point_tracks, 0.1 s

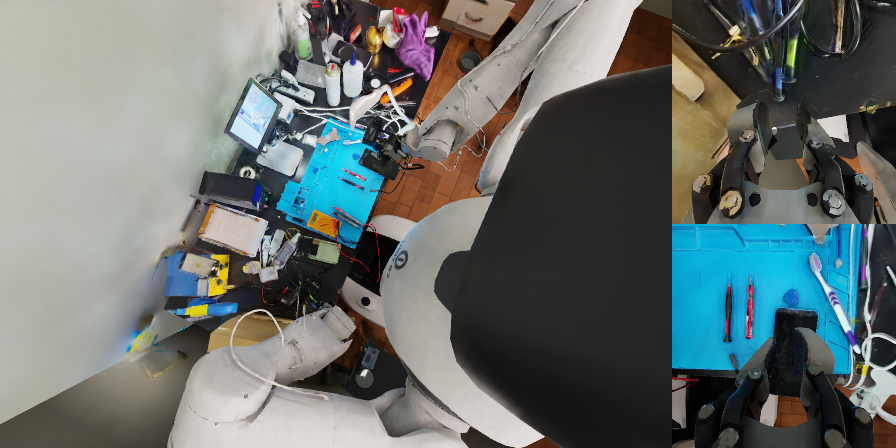R 135 -252 810, -55 -12 83, 36 -93 11, 17. L -60 300 823, -22 12 97, 69 -68 24, 21. Camera 895, 0 -11 -99
0: (401.7, 146.0, 0.711)
1: (372.9, 156.3, 0.808)
2: (376.5, 146.9, 0.812)
10: (324.7, 317.9, 0.707)
11: (323.0, 304.5, 0.828)
12: (314.7, 313.3, 0.818)

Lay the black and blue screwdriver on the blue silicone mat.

0: (401.7, 146.0, 0.711)
1: (373.0, 156.3, 0.808)
2: (376.6, 146.8, 0.812)
10: (325.1, 317.9, 0.708)
11: (323.4, 304.4, 0.829)
12: (315.1, 313.3, 0.819)
